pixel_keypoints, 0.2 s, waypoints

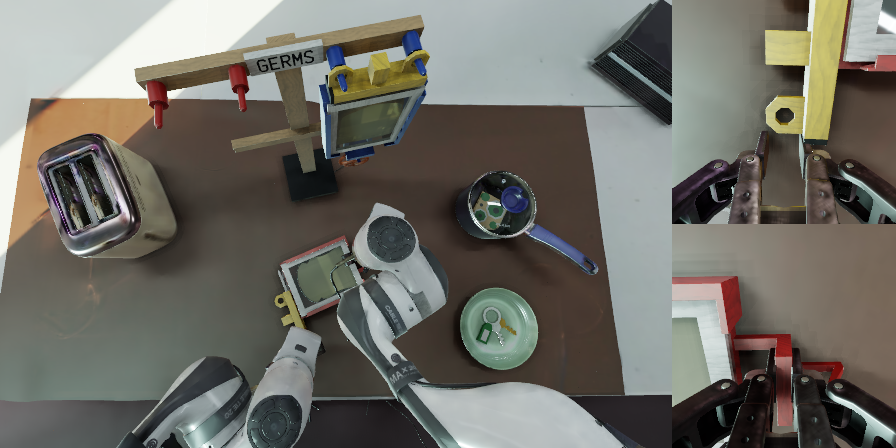R 75 76 739, -2 16 99, 92 -37 8, 12. L -91 312 703, -3 16 99, 91 -40 10, 30. Camera 763, 2 -15 -99

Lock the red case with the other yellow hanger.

R535538503525545503532541502 L453695497471665498449679498
